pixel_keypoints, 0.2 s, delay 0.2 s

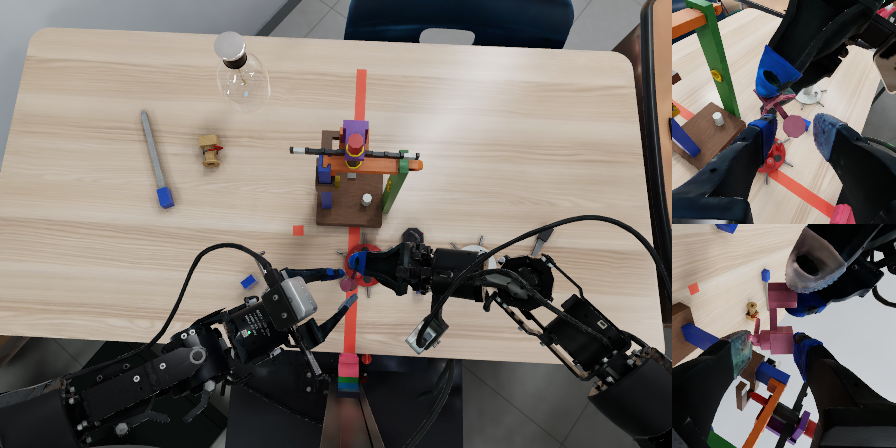R 31 49 560, -90 -8 43, -42 -5 -90, 29. L 13 79 548, 84 -36 40, 47 85 -24, 28. Camera 762, 0 -22 -98

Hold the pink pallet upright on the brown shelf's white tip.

R626574506534556476528557523 L386680488487643469468587475
